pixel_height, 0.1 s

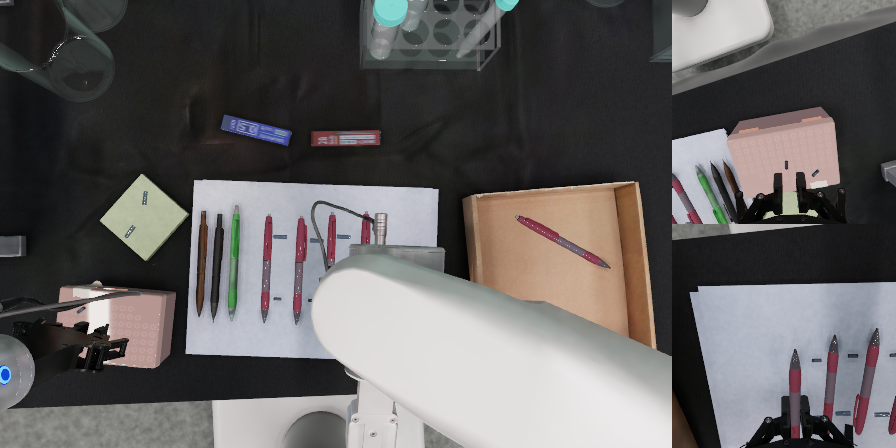R 42 550 -39, 0 100 0, -100 0 4, 9. L -251 500 -97, 0 100 1, -97 -1 24, 13. Camera 594, 2 100 4, 100 -2 0

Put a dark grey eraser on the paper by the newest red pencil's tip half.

R364275033500500500491 L096333080499499499499
